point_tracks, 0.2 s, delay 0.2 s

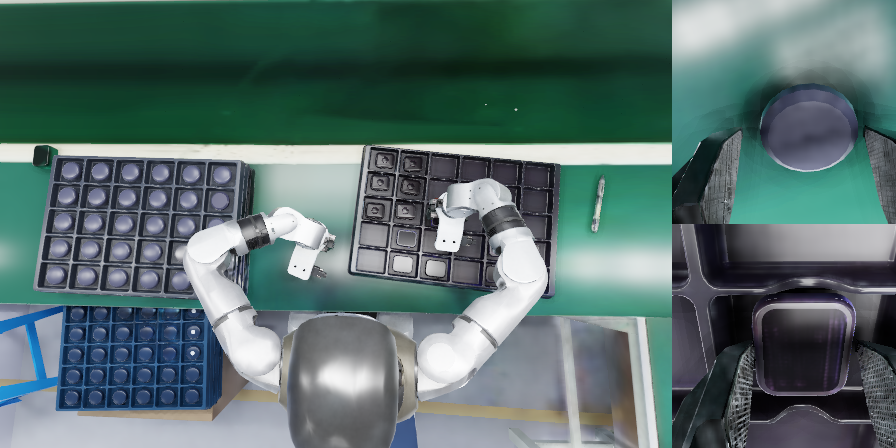R 244 -18 820, 3 16 99, -99 -12 5, 42. L -46 43 825, 5 13 99, -93 -36 10, 51. Camera 838, -4 -13 -99
0: (456.1, 205.5, 0.702)
1: (453.8, 218.0, 0.818)
2: (427.2, 214.9, 0.822)
10: (310.4, 237.1, 0.706)
11: (302.7, 236.5, 0.829)
12: (330.7, 247.7, 0.822)

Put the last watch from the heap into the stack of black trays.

0: (459.1, 202.9, 0.678)
1: (458.9, 216.5, 0.795)
2: (426.1, 212.8, 0.799)
10: (309.8, 238.3, 0.702)
11: (305.5, 239.2, 0.823)
12: (326.6, 247.7, 0.818)
